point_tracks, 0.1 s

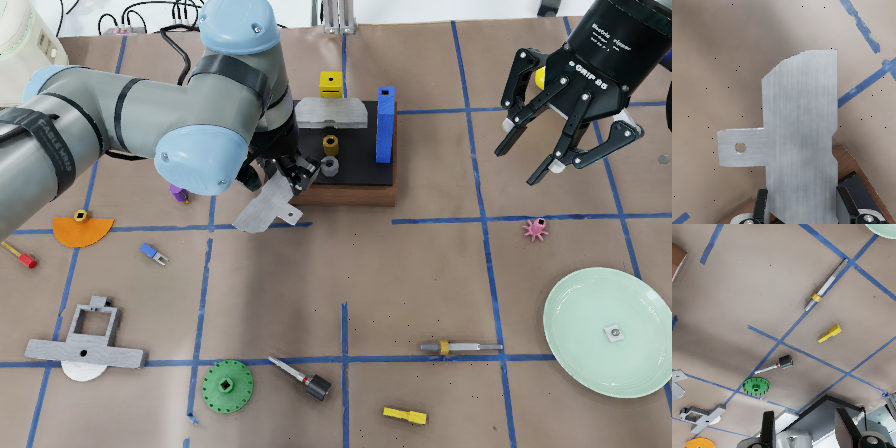R 194 -66 518, -38 68 63, 61 69 -38, 43. L -79 -68 764, 5 42 90, -82 -50 28, 48. Camera 802, -5 -42 -91
0: (604.5, 58.6, 0.443)
1: (499.9, 141.8, 0.530)
2: (545.0, 180.5, 0.506)
10: (271.2, 134.0, 0.655)
11: (267.2, 169.5, 0.773)
12: (302.2, 190.4, 0.754)

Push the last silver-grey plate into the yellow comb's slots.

0: (604.5, 58.6, 0.443)
1: (499.8, 141.7, 0.531)
2: (545.1, 180.6, 0.506)
10: (274.5, 123.3, 0.659)
11: (270.3, 166.1, 0.772)
12: (304.5, 174.8, 0.762)
